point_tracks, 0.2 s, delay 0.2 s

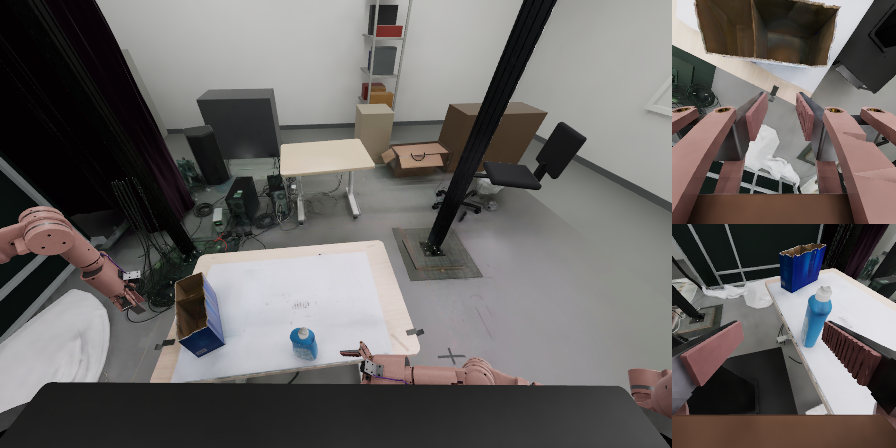R 4 392 609, -84 24 48, 23 -65 73, 81. L -580 236 672, 0 74 67, 56 56 -61, 32. Base. Camera 919, 1 -74 -68
0: (379.5, 374.6, 0.552)
1: (332.9, 393.7, 0.573)
2: (341.4, 351.2, 0.646)
10: (112.2, 281.1, 0.591)
11: (139.2, 311.4, 0.656)
12: (138.6, 297.7, 0.688)
base: (0.000, 0.000, 0.000)

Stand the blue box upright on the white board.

0: (379.4, 374.6, 0.552)
1: (332.8, 393.7, 0.573)
2: (341.4, 351.2, 0.646)
10: (112.0, 281.1, 0.591)
11: (139.1, 311.4, 0.656)
12: (138.5, 297.8, 0.688)
base: (0.019, -0.008, -0.006)
